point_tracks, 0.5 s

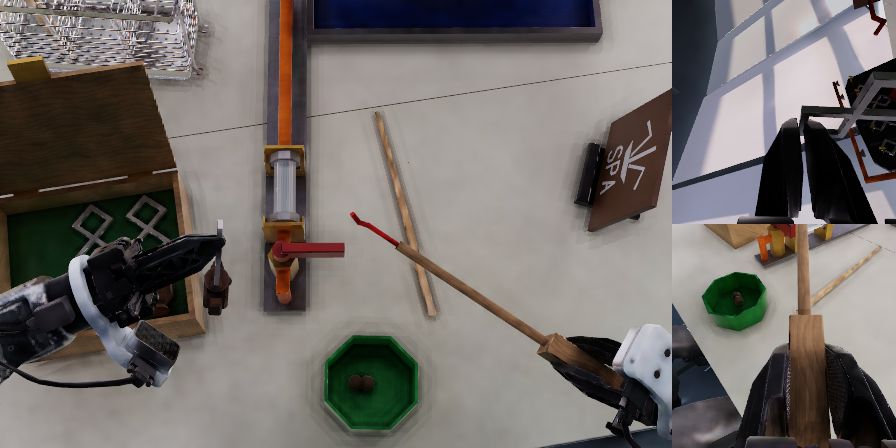R 210 121 821, -76 -28 59, 52 -80 29, 20. L -100 19 732, 93 -37 -3, -6 -23 97, 4. Camera 930, 0 -32 -95
0: (701.1, 411.6, 0.751)
1: (558.8, 376.6, 0.815)
2: (578.7, 339.2, 0.827)
10: (75.2, 302.3, 0.736)
11: (213.3, 243.3, 0.744)
12: (211.1, 251.1, 0.720)

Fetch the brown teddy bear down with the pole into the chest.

0: (659.9, 417.9, 0.756)
1: (552.3, 343.4, 0.840)
2: (568.6, 331.0, 0.845)
10: (35.1, 307.6, 0.710)
11: (167.4, 231.5, 0.755)
12: (171.3, 231.1, 0.736)
